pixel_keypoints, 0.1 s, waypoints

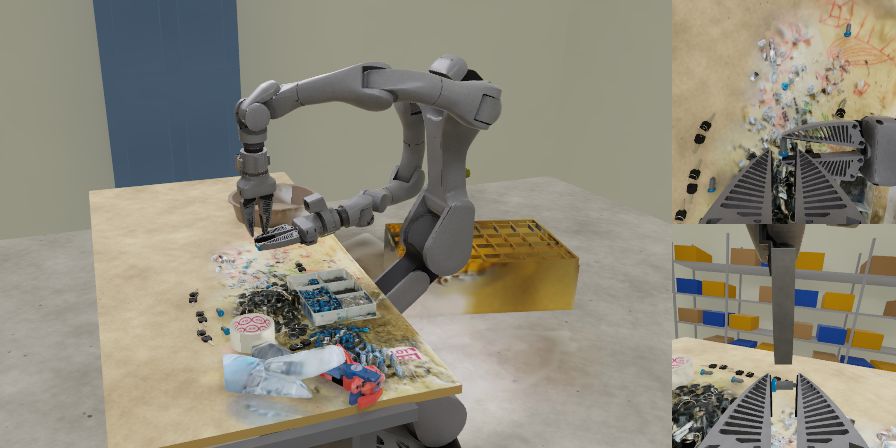R -208 53 1845, -86 29 -42, -50 -40 77, 32. L -218 17 1819, -1 89 46, 86 -23 45, 29. Camera 808, 0 -94 -34

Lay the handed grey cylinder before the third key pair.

R464510500430533502424523498 L421460507432515507413521505
